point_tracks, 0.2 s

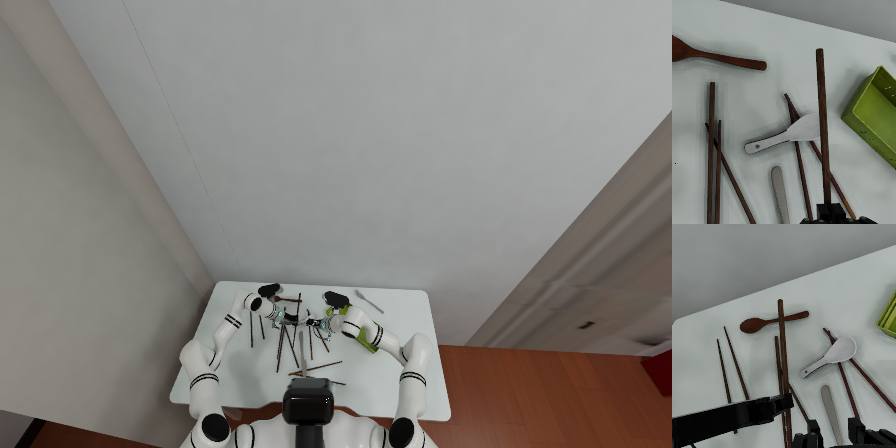R -94 411 1107, -45 33 83, 87 38 32, 29. L -177 431 1179, 37 52 77, 93 -24 -28, 5. Camera 1306, 0 -70 -72
0: (325.1, 324.1, 1.007)
1: (307.4, 323.3, 1.099)
2: (318.2, 326.4, 1.114)
10: (280.9, 316.0, 1.087)
11: (297.9, 322.8, 1.176)
12: (292.8, 323.7, 1.182)

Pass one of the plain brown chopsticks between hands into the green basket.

0: (324.4, 323.7, 1.006)
1: (306.3, 324.7, 1.094)
2: (316.8, 327.8, 1.109)
10: (285.3, 313.3, 1.078)
11: (303.0, 320.3, 1.164)
12: (299.0, 321.0, 1.171)
